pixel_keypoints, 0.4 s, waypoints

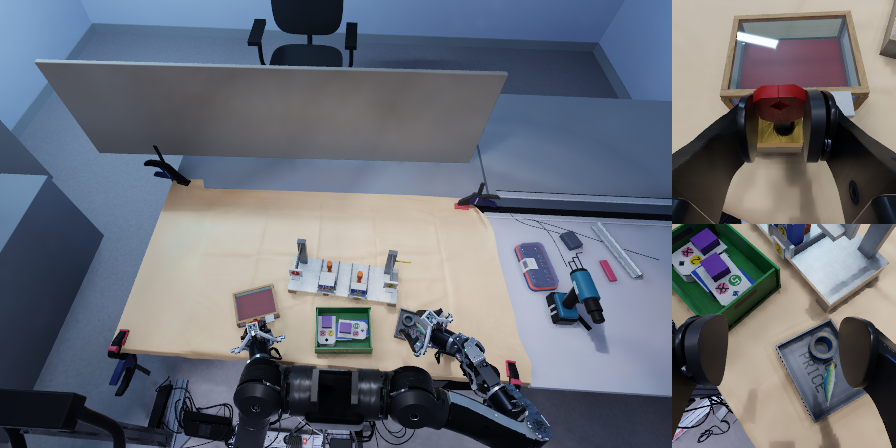R 224 292 1117, -61 -22 77, 71 -58 40, 75. L -258 319 1200, -26 -53 81, 96 -22 17, 29. Camera 1255, 1 -55 -83

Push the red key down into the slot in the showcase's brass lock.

R608674500564666499586630502 L423697507426650506414654507
